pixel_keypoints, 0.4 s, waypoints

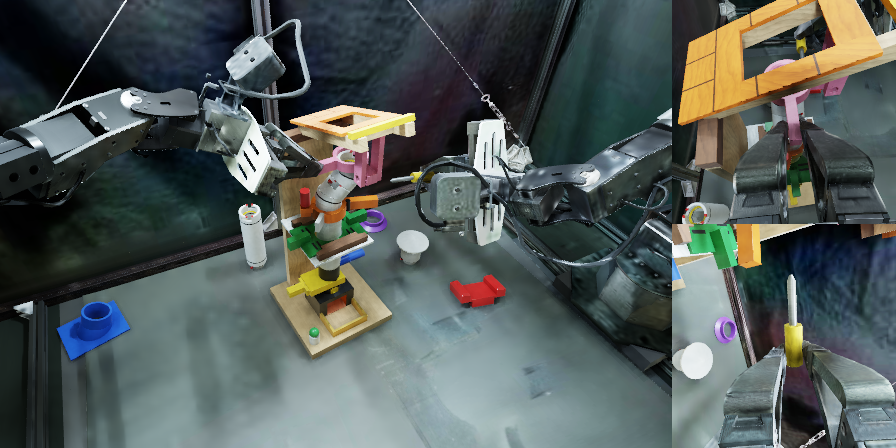R 129 -66 645, -62 -17 77, -6 -97 -25, 11. L -30 -74 578, 79 11 61, 43 60 -67, 8. Camera 633, 1 -74 -67

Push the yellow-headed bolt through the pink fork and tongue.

R677424453591409439589388436 L387381500480418505473406495
